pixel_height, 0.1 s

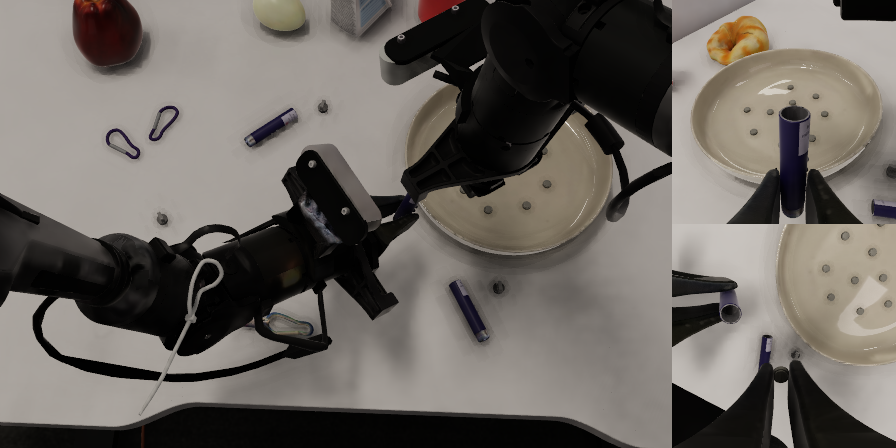R 96 541 285, -6 99 11, 86 0 52, 7. L 39 621 288, 74 44 51, 53 9 -84, 11. Camera 715, -2 91 41, 100 2 0

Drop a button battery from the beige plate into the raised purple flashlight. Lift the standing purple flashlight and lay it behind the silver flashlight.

R474175174500500500493 L421208105503499485489
